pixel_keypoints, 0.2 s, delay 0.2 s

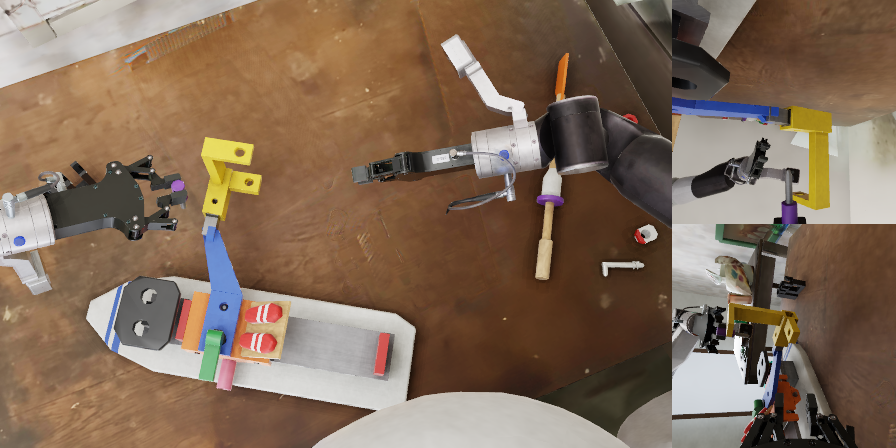R 38 -62 887, -96 15 24, 25 5 97, 21. L -187 -39 807, 86 -24 45, -41 -85 33, 14. Camera 979, 0 -28 -96

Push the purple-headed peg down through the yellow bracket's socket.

R625401500527423498534429502 L252478536354431521359453528
